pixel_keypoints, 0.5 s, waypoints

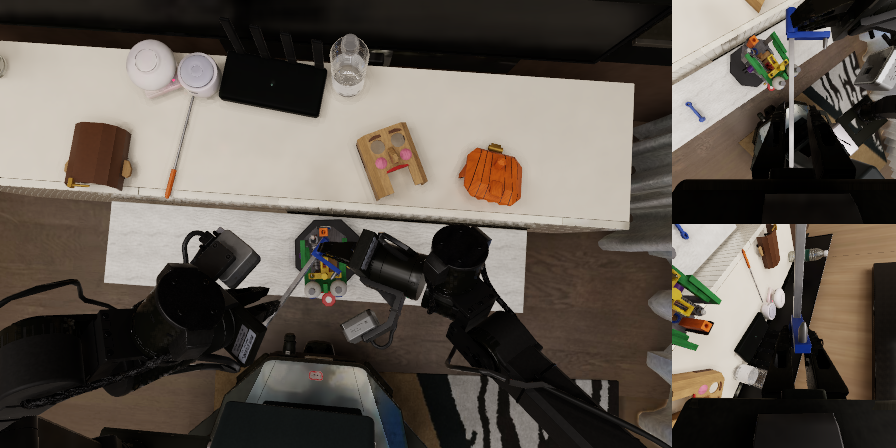R -10 34 561, -88 -29 37, -27 -32 -91, 11. L -84 95 518, 54 -12 83, 75 52 -41, 21. Camera 870, -1 -5 -100

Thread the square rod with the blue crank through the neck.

R577583500495541491490535510 L384642588464613572440583572
